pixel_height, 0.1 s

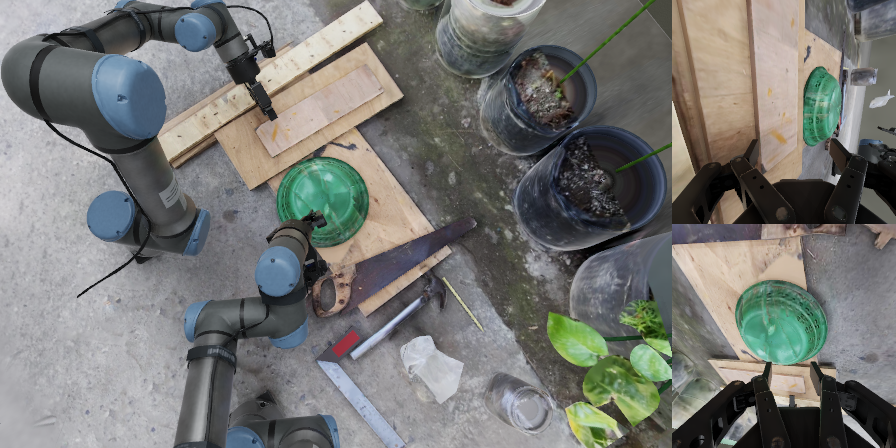R -82 1023 190, 7 88 47, -90 26 -34, 50. L -177 1120 488, 44 60 -67, 33 -80 -51, 88. Camera 1202, 0 99 17, 100 0 0

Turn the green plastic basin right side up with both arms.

R321223194538510497500 L269113119500495502500
